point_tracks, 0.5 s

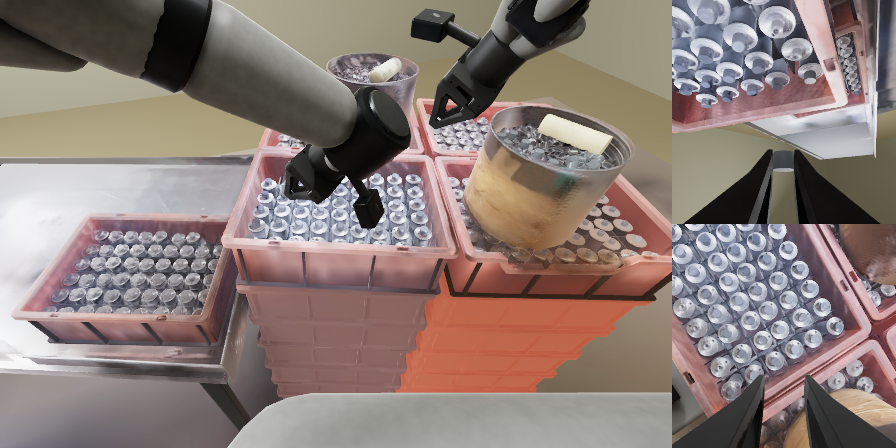R 158 -162 501, -35 38 86, 55 -66 51, 25. L -65 -52 509, -58 35 73, -45 61 -65, 13. Base. Camera 1432, 0 -70 -71
0: (502.2, 51.2, 0.398)
1: (434.4, 124.3, 0.489)
2: (446.1, 109.3, 0.512)
10: (340.1, 150.0, 0.421)
11: (287.8, 196.3, 0.498)
12: (299.4, 184.7, 0.520)
base: (0.000, 0.000, 0.000)

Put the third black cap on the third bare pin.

0: (533.3, 47.3, 0.404)
1: (464.0, 118.3, 0.503)
2: (483.5, 108.5, 0.521)
10: (328.9, 144.1, 0.454)
11: (284.4, 200.1, 0.520)
12: (288.7, 188.7, 0.540)
